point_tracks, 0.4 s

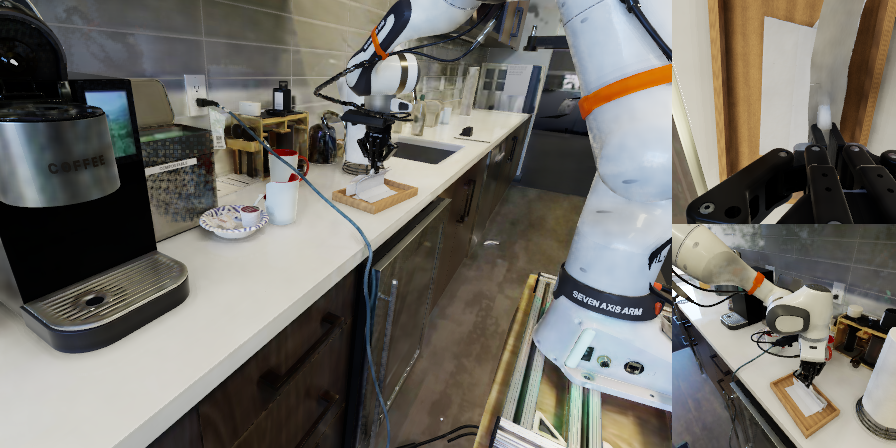R 117 -164 1097, -3 91 42, -78 -29 56, 9. Camera 375, 6 -91 -41
0: (378.3, 128.4, 1.047)
1: (379.2, 170.1, 1.089)
2: (371.1, 168.1, 1.105)

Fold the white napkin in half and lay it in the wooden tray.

0: (375.3, 131.1, 1.066)
1: (373.9, 171.9, 1.110)
2: (368.4, 170.4, 1.121)
